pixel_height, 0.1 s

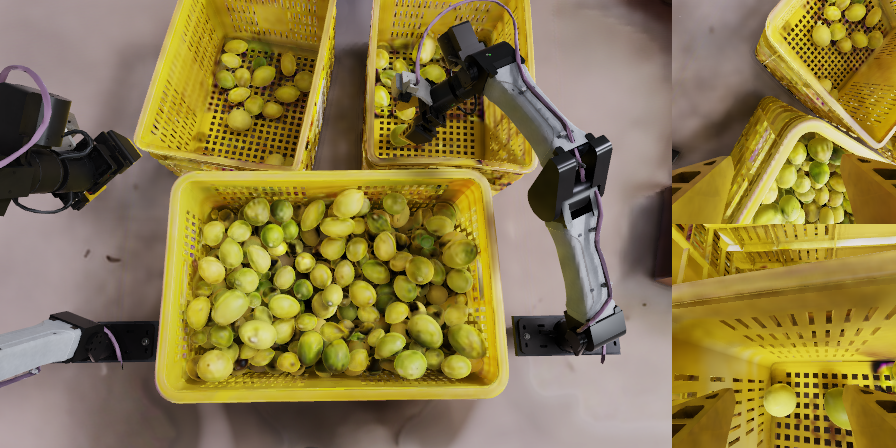R 153 834 414, -68 72 -14, 0 19 98, 70. L -354 647 231, 13 93 34, 79 -30 54, 69. Camera 1070, 1 98 22, 100 -1 0

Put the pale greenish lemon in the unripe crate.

R408114293505500502501 L114171423500500500501
